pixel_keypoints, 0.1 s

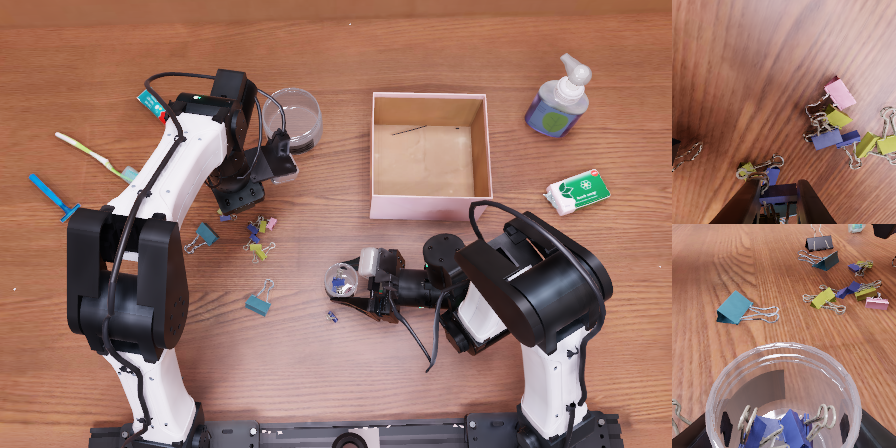R 12 93 898, -94 -3 34, 15 -93 34, 50. L -153 -40 908, 0 35 94, 42 85 -31, 18. Camera 908, -1 -33 -94

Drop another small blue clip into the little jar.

R582596500504618501511560499 L390411499407474501401448499
